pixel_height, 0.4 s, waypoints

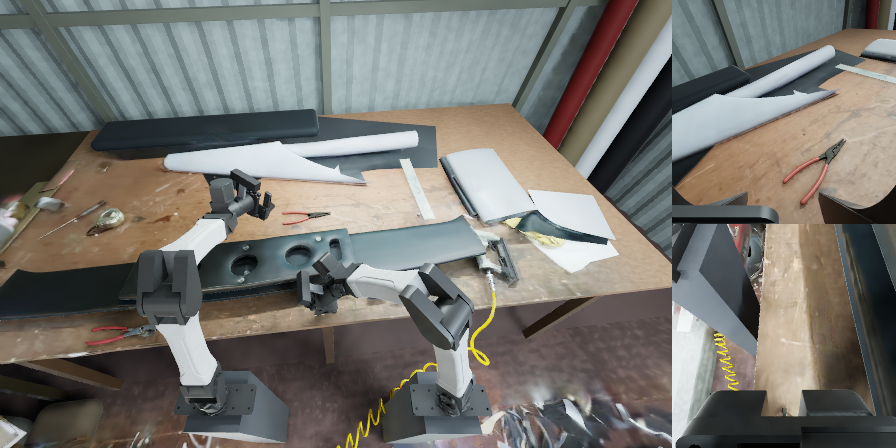R -57 858 343, -61 78 -12, -13 5 99, 3. L -252 698 670, 45 33 83, 85 15 -51, 74. Camera 872, 0 77 63, 100 0 0

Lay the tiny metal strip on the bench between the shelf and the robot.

R316309022502499506497 L292201120489550506501
